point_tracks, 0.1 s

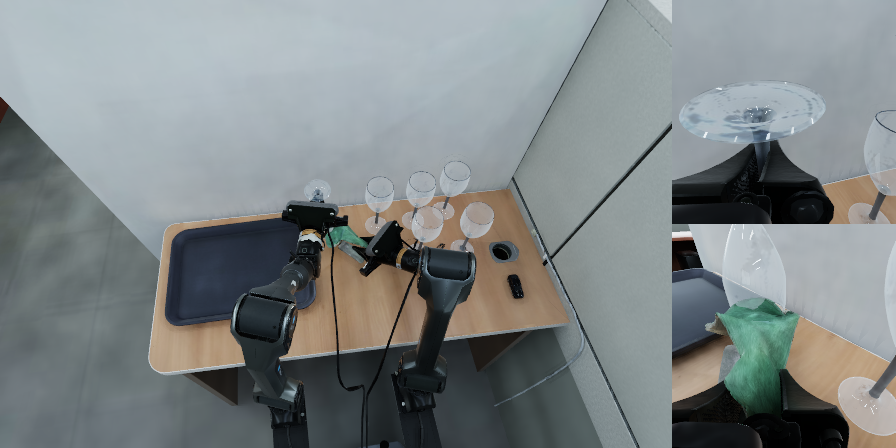R 67 58 1130, -73 -22 65, 59 -68 43, 29. L -43 -68 1050, 12 -74 66, 99 9 -8, 7. Camera 1047, -3 -54 -84
0: (395.1, 256.3, 1.052)
1: (354.9, 251.0, 1.119)
2: (364.8, 238.5, 1.140)
10: (312.1, 232.8, 0.971)
11: (324.5, 198.4, 1.049)
12: (314.4, 197.6, 1.052)

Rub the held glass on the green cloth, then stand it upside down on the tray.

0: (395.7, 256.2, 1.053)
1: (358.5, 247.0, 1.127)
2: (362.5, 242.0, 1.135)
10: (303.1, 231.5, 0.973)
11: (328.9, 202.2, 1.045)
12: (322.1, 199.5, 1.050)
